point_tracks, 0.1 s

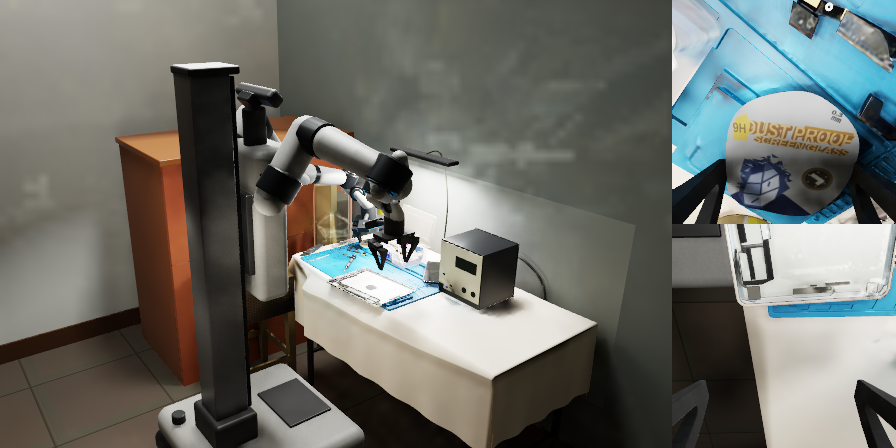R 162 108 1709, 1 94 34, 82 -21 54, 89. L 126 62 2198, 9 94 33, -96 0 27, 74. Camera 832, 0 -94 -34
0: (394.3, 222.1, 1.669)
1: (378.3, 267.0, 1.680)
2: (408.1, 257.7, 1.739)
10: (368.4, 209.6, 2.159)
11: (358.4, 241.1, 2.211)
12: (383.7, 241.2, 2.186)

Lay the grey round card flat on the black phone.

0: (394.3, 222.1, 1.669)
1: (378.3, 267.0, 1.680)
2: (408.1, 257.8, 1.738)
10: (368.2, 210.0, 2.159)
11: (358.8, 241.4, 2.210)
12: (382.7, 241.6, 2.186)
